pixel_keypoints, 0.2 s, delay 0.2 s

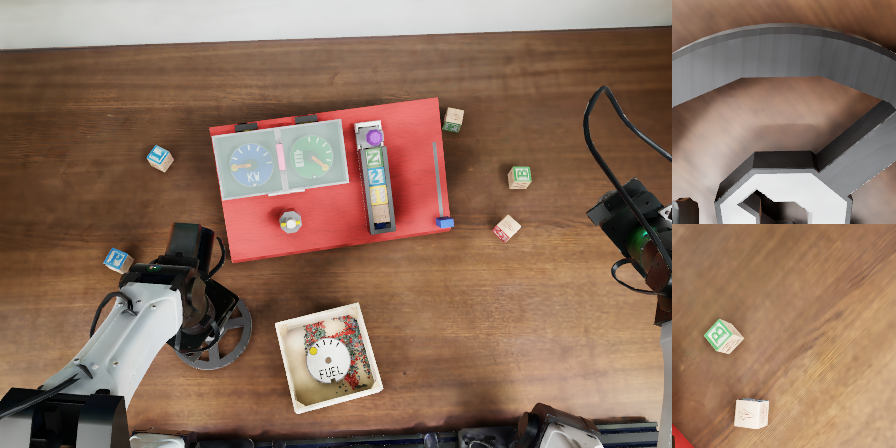R 379 0 714, 19 -25 95, 69 72 5, 88. L -198 158 877, 1 35 94, 54 -79 29, 72. Camera 895, 1 -36 -93

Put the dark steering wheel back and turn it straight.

R827541500763453499821547500 L357631502394618502357693500
